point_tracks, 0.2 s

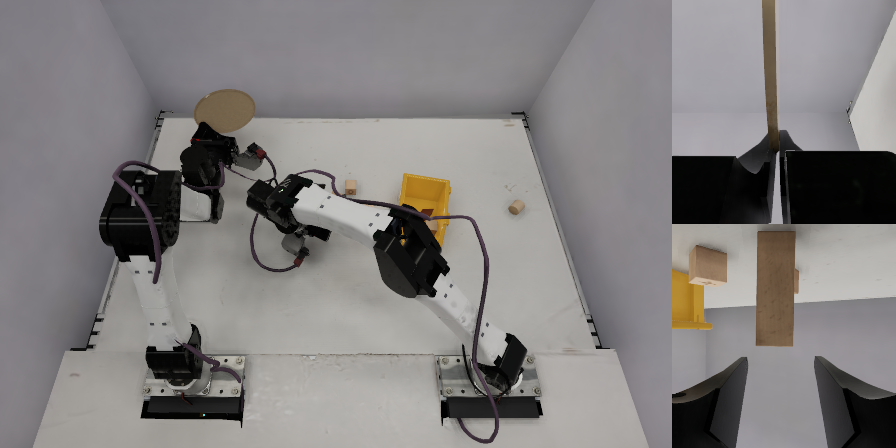R -10 -72 914, 37 -14 92, -86 -43 28, 55. L -326 -241 952, 1 -86 51, 0 51 86, 5. Camera 870, 0 -49 -87
0: (310.3, 197.8, 0.804)
1: (345.5, 200.4, 0.903)
2: (318.8, 187.8, 0.924)
10: (196.2, 165.2, 0.890)
11: (207.2, 131.3, 0.962)
12: (204.4, 124.1, 0.941)

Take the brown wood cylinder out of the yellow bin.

0: (329.5, 183.7, 0.775)
1: (355.8, 192.7, 0.883)
2: (338.7, 179.9, 0.895)
10: (196.2, 165.3, 0.891)
11: (207.0, 130.7, 0.960)
12: (204.7, 124.9, 0.943)
